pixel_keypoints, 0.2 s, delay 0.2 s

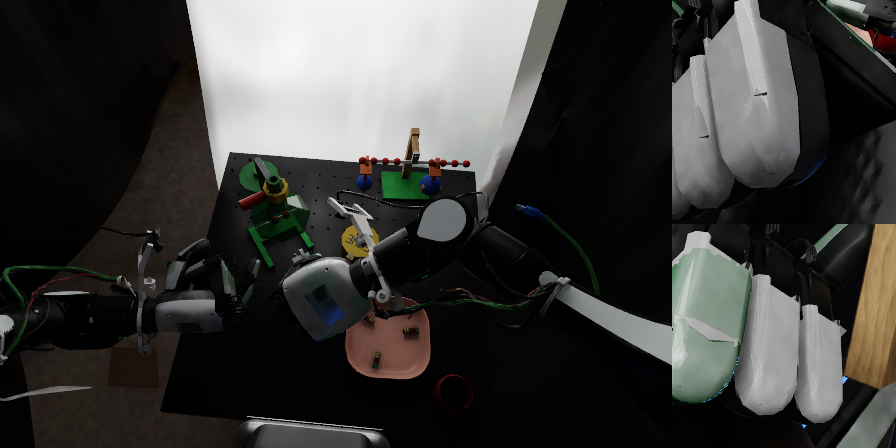R -21 105 674, -1 47 88, 89 -39 22, 16, tips 39 93 69, 39 51 73, 24 75 5, 40 72 -8, 55 71 -20. L -170 51 726, 31 -47 82, 93 33 -16, 68, tips 15 -119 83, 15 -25 86, 14 -73 18, 31 -74 7, 48 -74 -3. Camera 740, 1 -51 -86

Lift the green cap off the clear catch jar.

R483557502479611505491602499t500500500 L340575528400524537353505526t500501500i500499500
